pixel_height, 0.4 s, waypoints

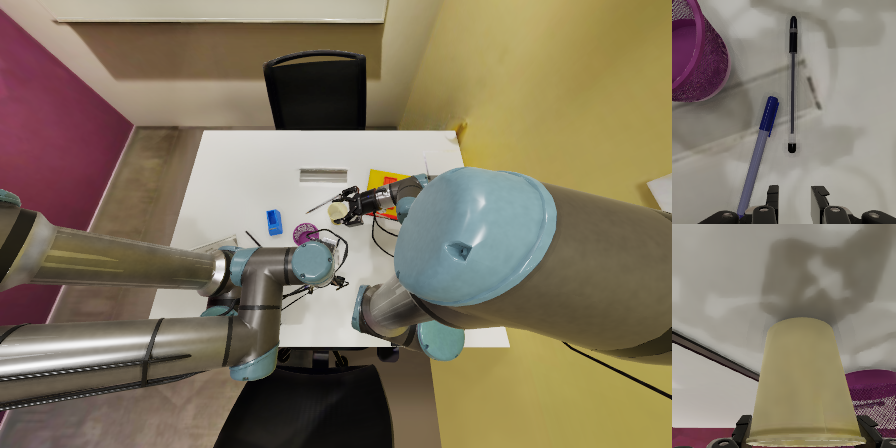R -3 691 305, -86 50 -6, 7 0 -100, 73. L -41 681 68, 0 100 0, 95 0 -32, 26. Camera 764, 0 94 35, 100 0 0

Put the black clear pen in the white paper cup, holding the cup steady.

R335212072500500500499 L326275014500500500499
